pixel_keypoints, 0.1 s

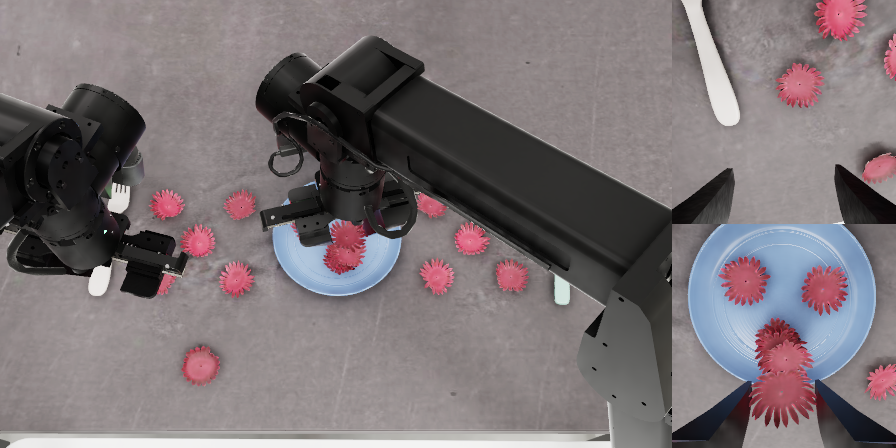R 13 10 700, -2 43 90, 97 -23 12, 36. L -221 52 670, -2 43 90, 97 24 -9, 57. Camera 730, 2 -42 -91

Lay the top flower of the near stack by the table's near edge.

R517431500489524500536507499 L241502500318593500242564500
